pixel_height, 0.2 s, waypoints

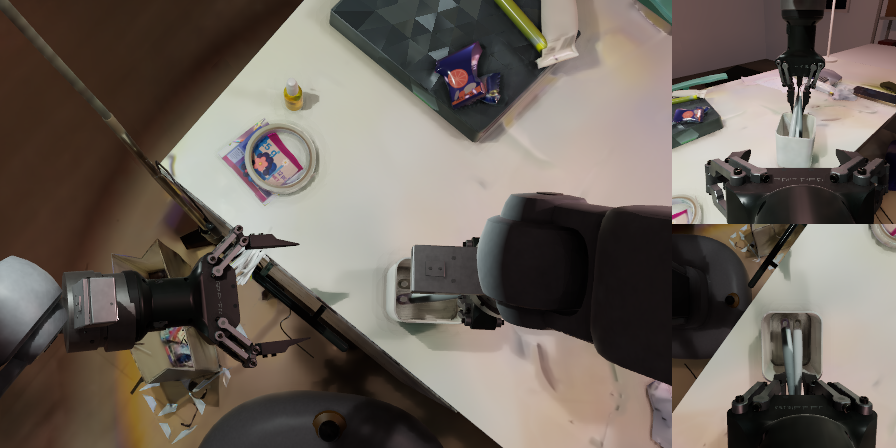R 161 787 50, 0 100 0, 4 0 100, 19. L -20 741 46, 91 41 11, 12 -1 -99, 101. Camera 882, 2 99 16, 100 -2 0

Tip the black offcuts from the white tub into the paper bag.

R459289088500500500523 L295290143501499500501
